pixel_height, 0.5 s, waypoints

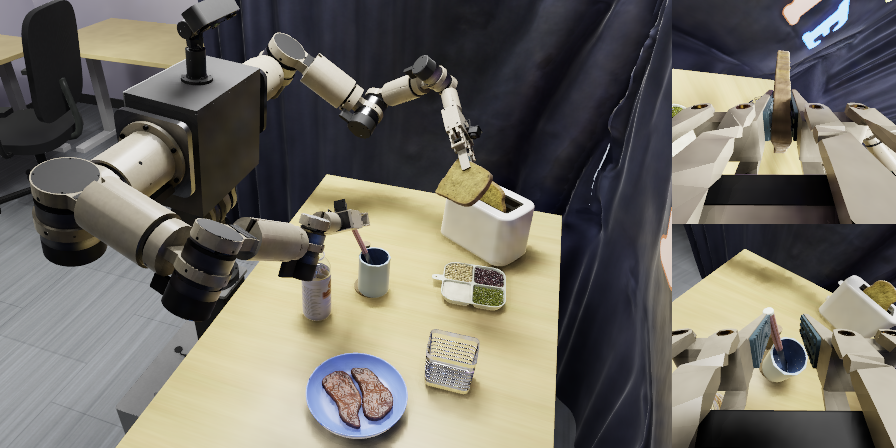R 46 743 1088, 28 55 79, 94 -33 -10, 29. L 308 607 1122, 2 28 -96, -55 -80 -25, 13. Camera 968, 0 56 83, 100 0 0

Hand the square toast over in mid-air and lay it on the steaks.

R355223225500500500498 L438160423466514557498
